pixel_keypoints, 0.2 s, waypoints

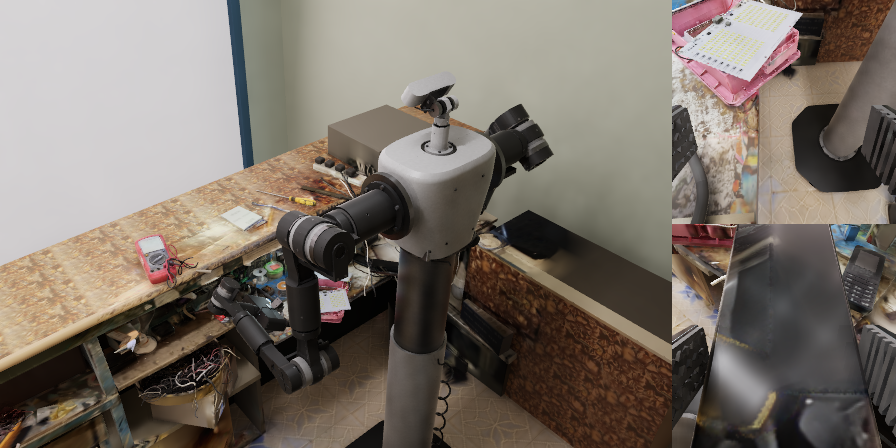R 251 162 2189, -77 38 51, 18 -64 75, 67. L -160 301 1929, 66 20 72, 59 46 -67, 79. Camera 1458, 0 -83 -56

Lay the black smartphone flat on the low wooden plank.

R585552481558580485557567471 L439617517472635517459613513
